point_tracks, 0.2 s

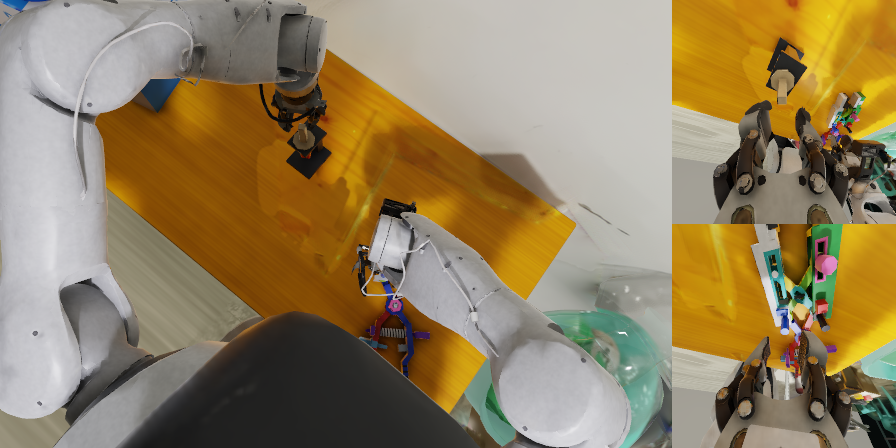R 105 98 954, 0 25 97, 96 27 -6, 40. L -68 -203 908, 0 25 97, 99 16 -4, 31. Camera 1039, 0 -25 -97
0: (393.8, 261.6, 0.837)
1: (372.6, 267.4, 0.955)
2: (400.4, 275.2, 0.952)
10: (296.9, 88.7, 0.792)
11: (314.6, 123.2, 0.907)
12: (289.3, 119.4, 0.909)

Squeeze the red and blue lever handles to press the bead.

0: (393.9, 261.2, 0.837)
1: (372.9, 267.1, 0.956)
2: (400.3, 274.8, 0.952)
10: (295.7, 87.9, 0.793)
11: (313.3, 122.4, 0.908)
12: (288.2, 118.7, 0.910)
